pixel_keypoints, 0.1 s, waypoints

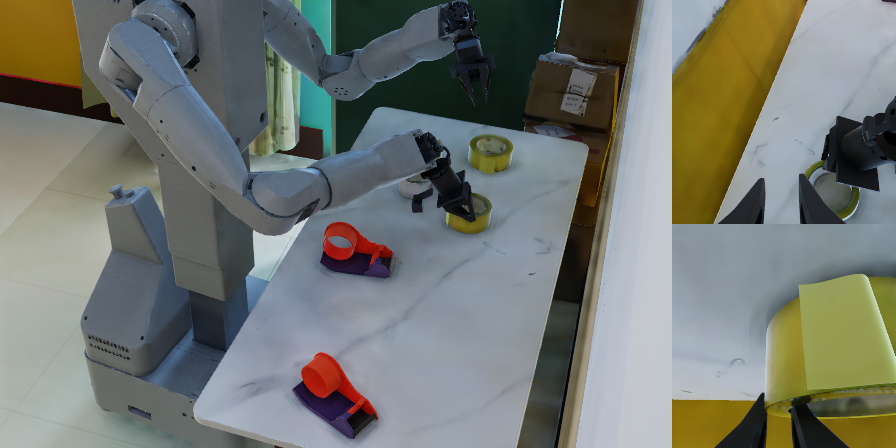R 312 -19 2229, 56 70 43, 17 -61 77, 15. L 322 -277 2148, 15 94 -32, -96 22 18, 20. Base. Head 0 54. Camera 1408, 0 -79 -62

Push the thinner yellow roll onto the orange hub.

R603421499629481501630474496 L632246501633320500652312500 B500500500
